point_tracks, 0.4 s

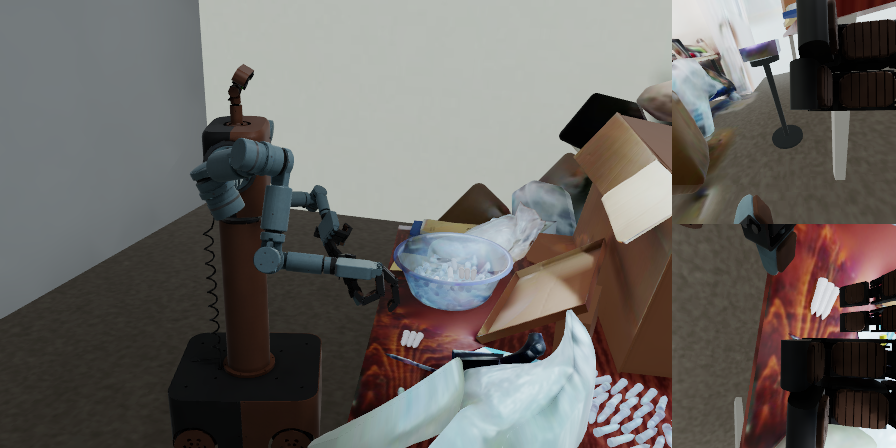R 93 203 1665, 0 97 26, -88 -12 46, 62, tips -75 -67 113, -88 -140 119, -65 -153 116, -14 -82 61, 6 -92 52. L 43 93 2674, 82 32 48, 32 42 -85, 146, tips -81 47 121, -118 211 87, -92 222 82, -12 83 61, 8 92 53. Base. Camera 873, 0 -94 -34
0: (373.2, 258.8, 1.634)
1: (387.4, 306.6, 1.646)
2: (358.1, 300.9, 1.684)
3: (-0.075, -0.067, 0.113)
4: (-0.088, -0.140, 0.119)
5: (-0.065, -0.153, 0.116)
6: (-0.014, -0.082, 0.061)
7: (0.006, -0.092, 0.052)
10: (322.3, 237.5, 2.617)
11: (353.7, 256.2, 2.604)
12: (339.9, 237.7, 2.744)
13: (-0.081, 0.047, 0.121)
14: (-0.118, 0.211, 0.087)
15: (-0.092, 0.222, 0.082)
16: (-0.012, 0.083, 0.061)
17: (0.008, 0.092, 0.053)
base: (0.000, 0.000, 0.000)

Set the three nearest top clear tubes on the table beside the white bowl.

0: (358.3, 248.6, 1.624)
1: (373.4, 296.7, 1.637)
2: (344.2, 290.7, 1.679)
3: (-0.074, -0.068, 0.113)
4: (-0.087, -0.139, 0.119)
5: (-0.065, -0.152, 0.116)
6: (-0.014, -0.082, 0.062)
7: (0.006, -0.092, 0.053)
10: (322.2, 237.6, 2.617)
11: (353.6, 256.3, 2.604)
12: (339.9, 237.8, 2.744)
base: (0.000, 0.000, -0.003)
